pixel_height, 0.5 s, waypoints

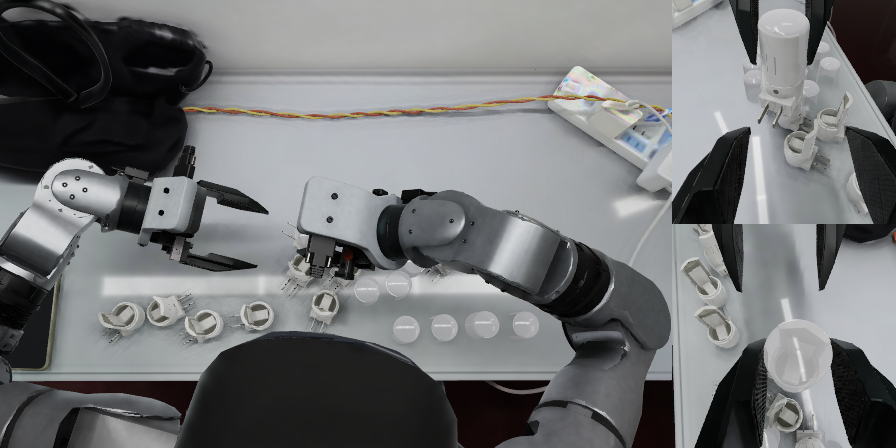R -26 562 111, -72 68 12, 19 2 98, 31. L -85 576 111, 90 40 -16, -18 0 -98, 53. Camera 707, 0 98 21, 100 0 0

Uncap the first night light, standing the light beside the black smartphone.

R311252153500477503485 L269246127499508501501
